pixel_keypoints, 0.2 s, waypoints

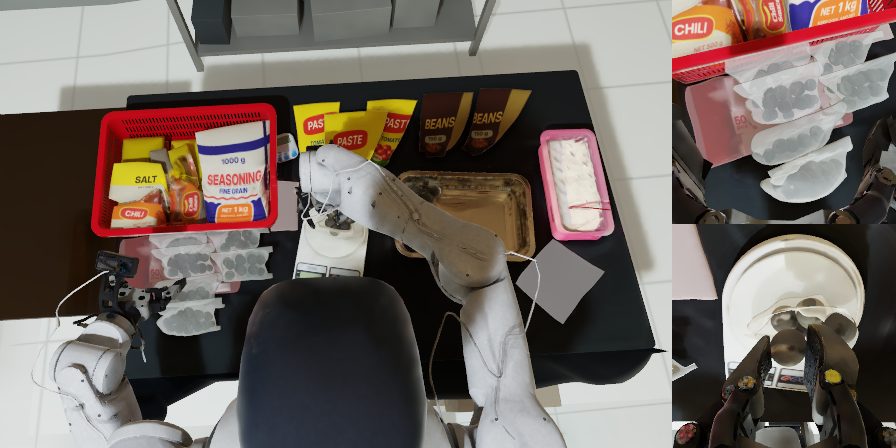R -11 -31 1238, 2 26 97, 100 -6 0, 25. L -370 100 1100, 19 -58 79, 98 17 -11, 120. Camera 1262, -2 -32 -95

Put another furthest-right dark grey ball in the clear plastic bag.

R494458512488483511504482511
